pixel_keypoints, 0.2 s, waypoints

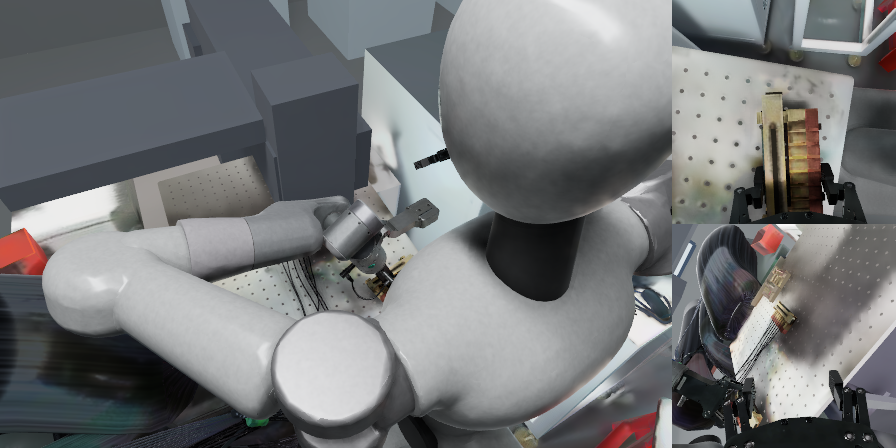R 195 -136 1003, -93 38 4, 1 -7 100, 70. L 108 115 909, 34 40 85, 60 61 -52, 53. Camera 816, 0 -65 -76

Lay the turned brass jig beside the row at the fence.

R637378500591407497584411503 L535557496564587503554573482
